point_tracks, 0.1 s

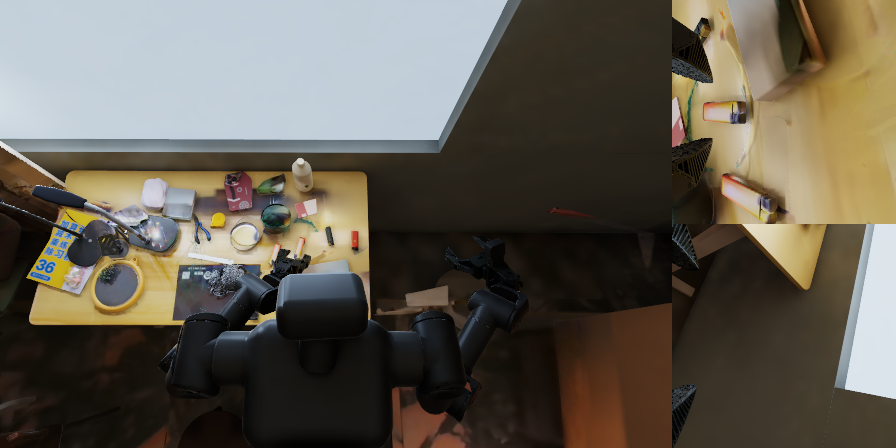R 406 53 1264, -32 -51 80, 92 -36 14, 95. L -141 105 1380, 14 -30 94, -97 -23 7, 53. Camera 1380, 1 -33 -94
0: (479.5, 260.9, 1.168)
1: (442.0, 246.1, 1.256)
2: (471.9, 233.7, 1.272)
10: (289.1, 265.9, 1.267)
11: (287.8, 250.3, 1.383)
12: (307.0, 255.0, 1.378)

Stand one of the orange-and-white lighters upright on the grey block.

10: (289.2, 265.9, 1.271)
11: (288.6, 250.5, 1.387)
12: (306.4, 254.8, 1.382)
